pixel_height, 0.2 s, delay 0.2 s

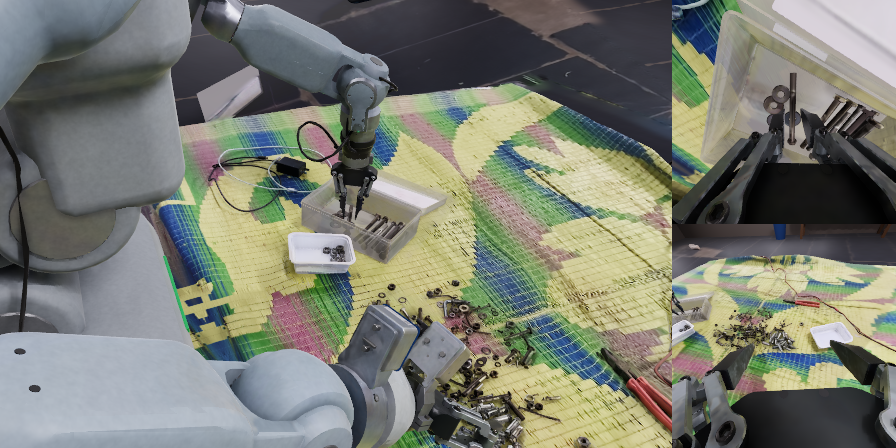R 142 575 470, 61 59 53, 65 2 -76, 101. L 26 778 1106, -8 100 0, 99 8 -11, 22. Camera 809, 0 59 81, 100 0 0

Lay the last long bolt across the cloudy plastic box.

L349216027500501501478
